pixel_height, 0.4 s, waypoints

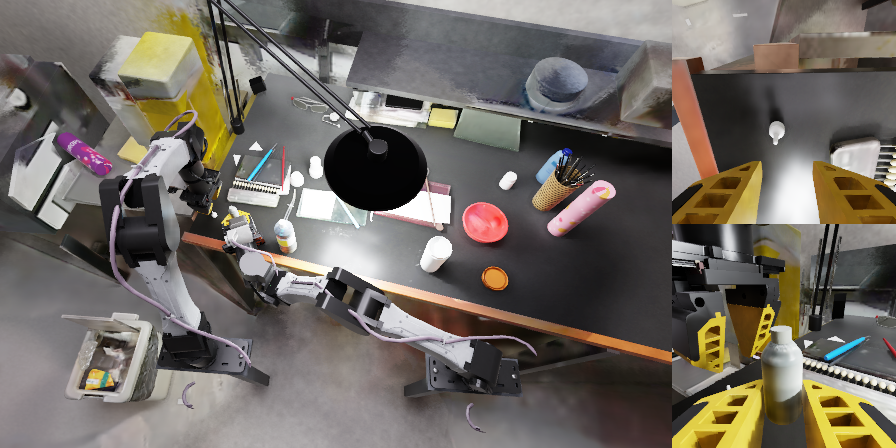R -263 846 460, -36 -13 92, 93 -1 36, 21. L -339 848 505, -1 100 0, 25 1 97, 32. Camera 908, 0 89 46, 100 0 0

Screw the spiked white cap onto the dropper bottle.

R236217062500500500484 L211204051499499499501
